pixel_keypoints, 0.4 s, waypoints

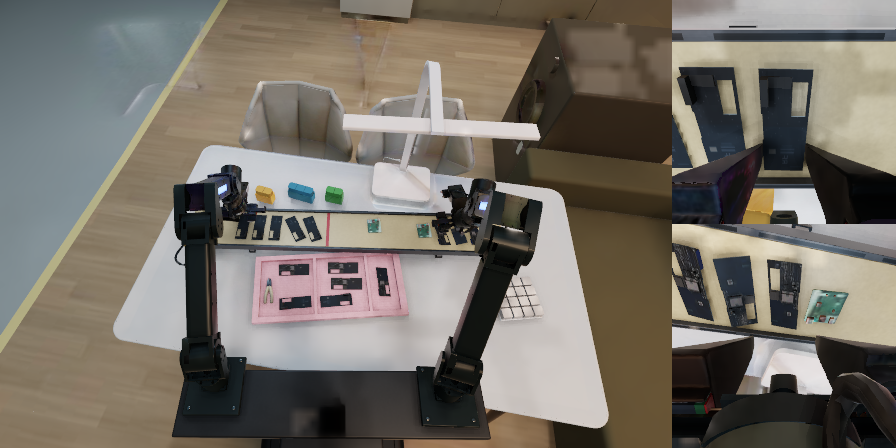R 353 0 1120, -7 15 99, -99 13 -9, 51. L -308 -13 1221, 0 39 92, -100 -3 1, 36. Camera 1073, 0 -55 -84

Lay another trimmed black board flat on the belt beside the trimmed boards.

R624506548621512543598516542 L400470498398493498418495498
